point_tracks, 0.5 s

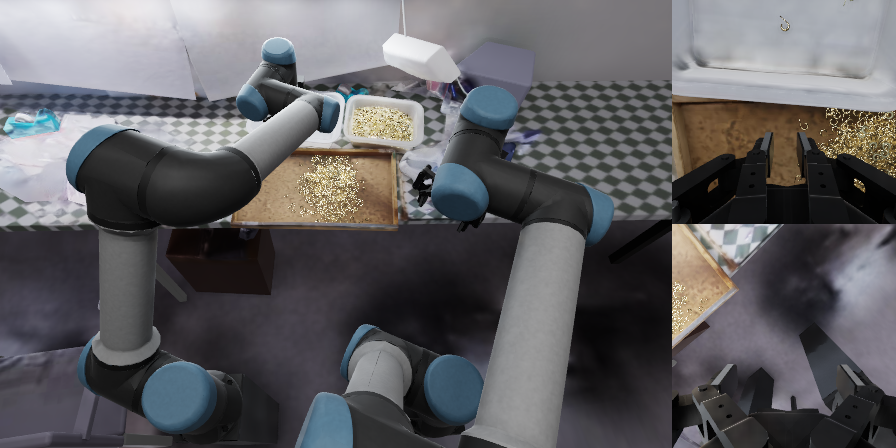R 215 -19 826, -2 51 86, 77 56 -32, 85. L -134 -251 1171, -1 49 87, 100 4 -1, 21. Camera 1018, 1 -48 -88
0: (458.0, 178.7, 0.723)
1: (420.2, 200.6, 0.842)
2: (463.9, 229.1, 0.809)
10: (285.6, 106.3, 1.067)
11: (296.6, 137.5, 1.171)
12: (282.4, 137.0, 1.171)

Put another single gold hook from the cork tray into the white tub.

0: (457.9, 178.8, 0.723)
1: (420.2, 200.7, 0.843)
2: (463.9, 229.2, 0.809)
10: (280.6, 161.6, 1.076)
11: (292.1, 187.6, 1.180)
12: (278.0, 187.1, 1.180)
